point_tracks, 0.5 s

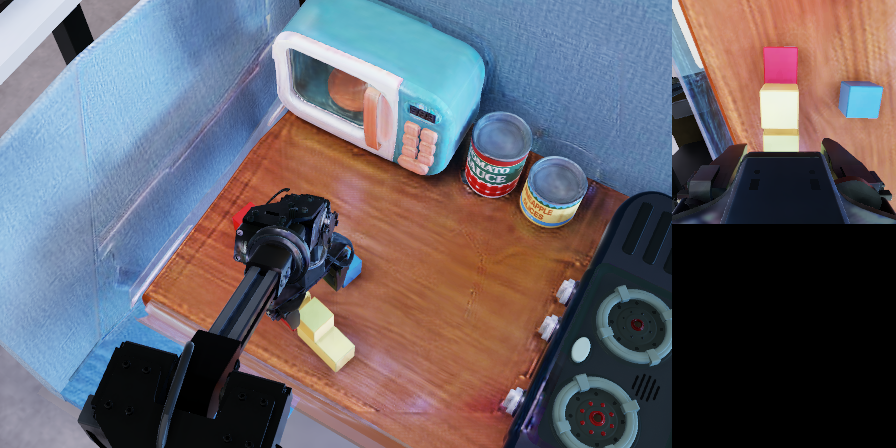R -27 71 846, 0 48 87, 71 -61 34, 50. Camera 870, 0 -47 -88
0: (304.5, 238.6, 0.741)
1: (283.1, 317.5, 0.834)
2: (333.8, 272.7, 0.858)

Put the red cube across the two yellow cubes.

0: (243.8, 152.9, 0.799)
1: (230.0, 233.6, 0.894)
2: (277.9, 191.5, 0.918)
